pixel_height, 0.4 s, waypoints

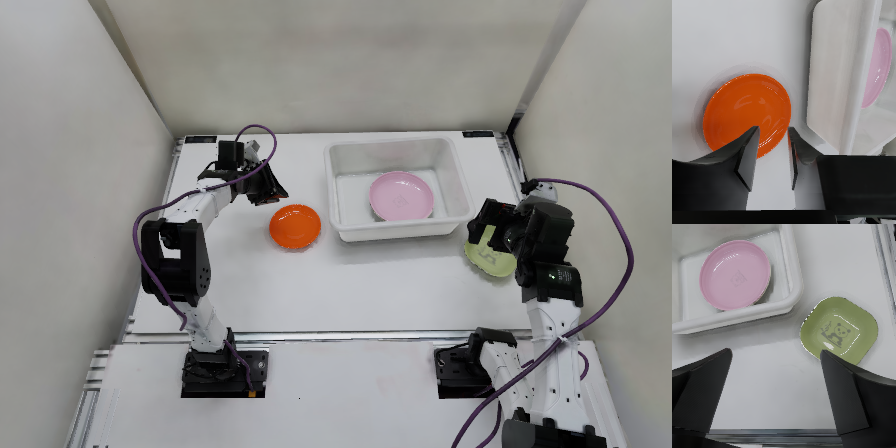R 342 721 429, -2 50 86, 98 18 -9, 87. L -163 838 604, 45 71 54, 81 -58 8, 27. Camera 967, -1 85 52, 100 1 0

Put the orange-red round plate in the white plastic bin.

R491227246 L263213068506508483500
